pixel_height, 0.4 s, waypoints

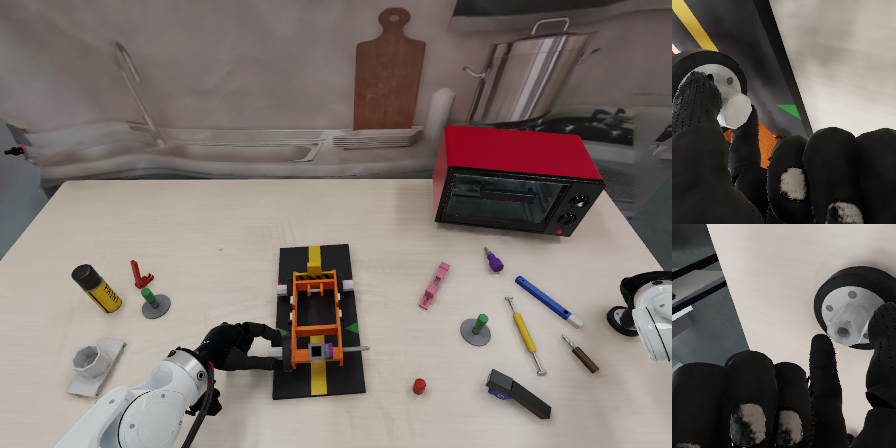R 584 664 362, 0 100 1, -69 1 -73, 32, tips -9 -133 194, -2 -178 190, -4 -127 90, 6 -125 86, 10 -127 69. L -122 640 278, 87 49 -9, -8 31 95, 17, tips -19 145 188, -17 165 179, -11 134 94, -1 132 79, 10 126 67. Camera 699, -1 73 68, 100 2 0

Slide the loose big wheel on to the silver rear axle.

R630316028500500500468t509493496i506509495m500500500l500500500 L276352059500500500483t499500500i500501500
